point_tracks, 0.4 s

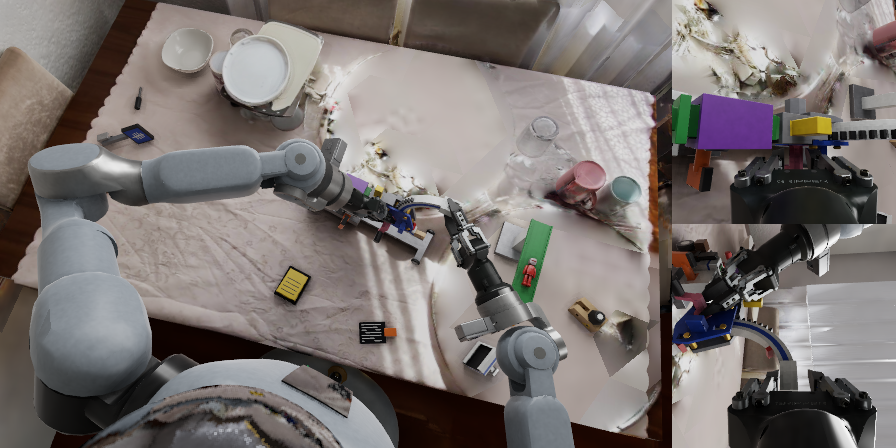R 216 -31 839, -35 -86 36, 2 -39 -92, 34. L 115 -9 971, 62 30 73, 74 9 -67, 26. Camera 1011, 0 -35 -94
0: (477.4, 263.9, 0.796)
1: (444.6, 213.9, 0.864)
2: (451.9, 201.9, 0.814)
10: (355.9, 202.3, 0.883)
11: (395.9, 221.1, 0.956)
12: (379.1, 219.3, 0.986)

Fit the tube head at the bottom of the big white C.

0: (492.7, 285.6, 0.779)
1: (458.2, 233.6, 0.850)
2: (467.1, 221.6, 0.801)
10: (344.9, 200.6, 0.854)
11: (388.4, 219.5, 0.923)
12: (371.2, 218.1, 0.955)
